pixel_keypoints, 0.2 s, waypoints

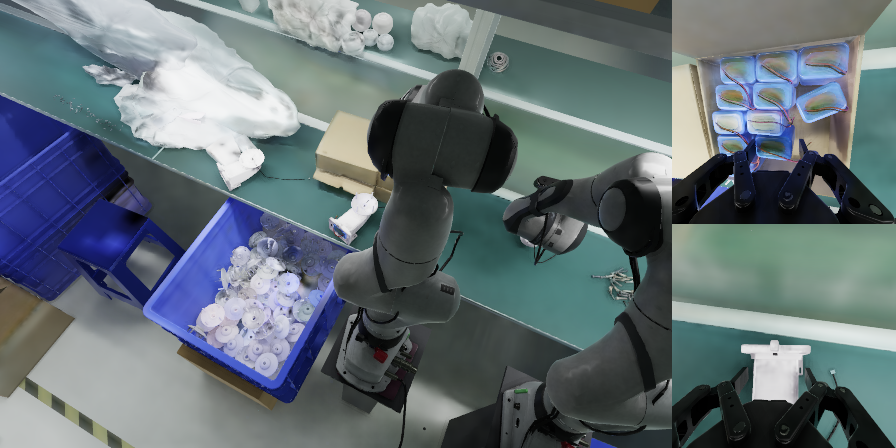R 629 -11 1284, 13 16 98, 95 28 -17, 88. L 258 -162 1250, -16 43 89, 86 50 -9, 70. Camera 1528, 0 -51 -86

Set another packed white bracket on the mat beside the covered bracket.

R709485500677488500711502500 L590385503595431494571417504
